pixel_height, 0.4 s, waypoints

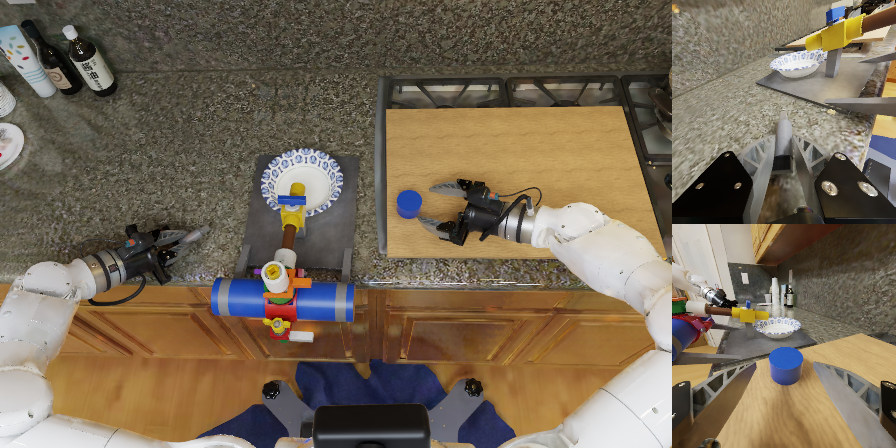R 132 931 558, -87 26 41, 43 0 90, 69. L -392 993 527, 62 49 61, 60 19 -78, 21. Camera 1031, -6 87 49, 100 7 0

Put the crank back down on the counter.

R428204100500500500501 L191240025500500500479
